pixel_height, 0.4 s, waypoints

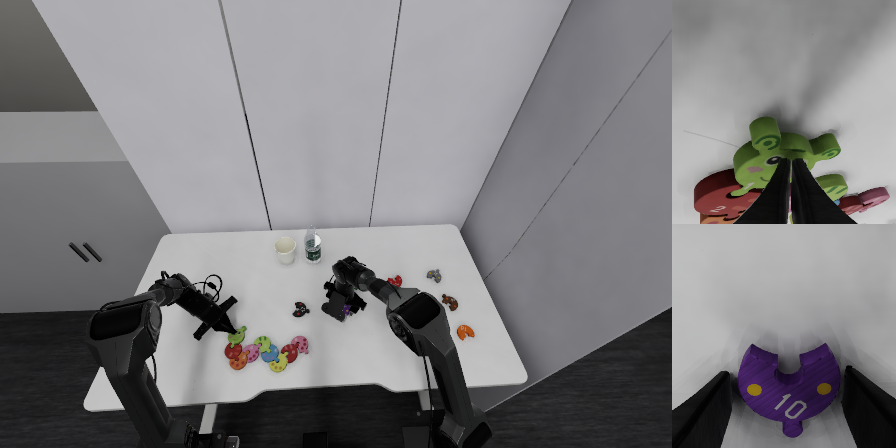R 35 868 454, 0 100 0, -85 0 53, 60. L -302 854 369, 52 84 -16, 65 -27 71, 0. Camera 880, 1 72 69, 100 -1 0

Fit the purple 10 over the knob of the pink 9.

R343308012500499500476 L232331023500501501500
